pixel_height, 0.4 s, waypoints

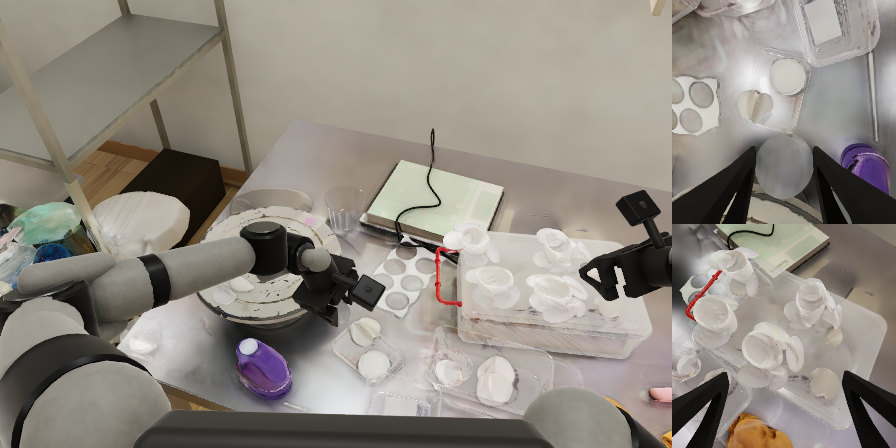R 419 652 561, -26 71 65, 93 -1 38, 90. L -13 752 554, 29 96 -1, -52 15 -84, 45. Camera 906, -2 70 71, 100 3 0

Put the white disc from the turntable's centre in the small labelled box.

R609264256500499499500 L399373095506581514496
